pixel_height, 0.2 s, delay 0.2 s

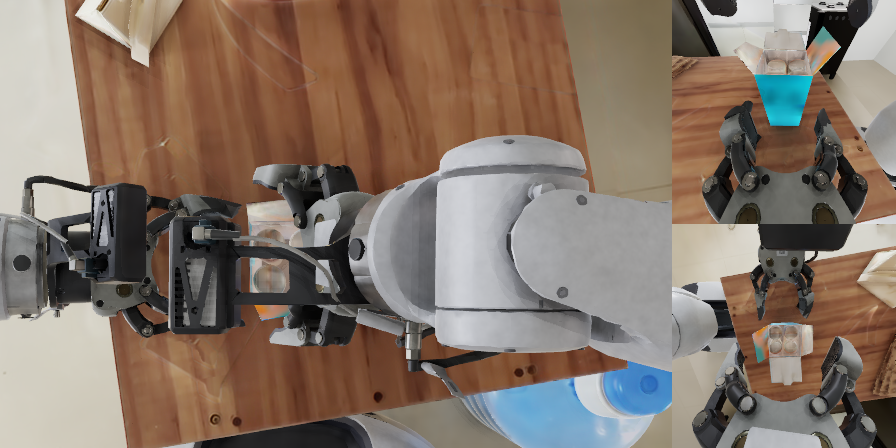R -12 666 36, -50 86 2, -1 -3 100, 112. L -48 752 32, 98 17 2, 3 -5 -100, 79. Camera 813, 5 99 9, 100 -5 0

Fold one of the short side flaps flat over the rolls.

R279259133498500500501 L260265052500499500501
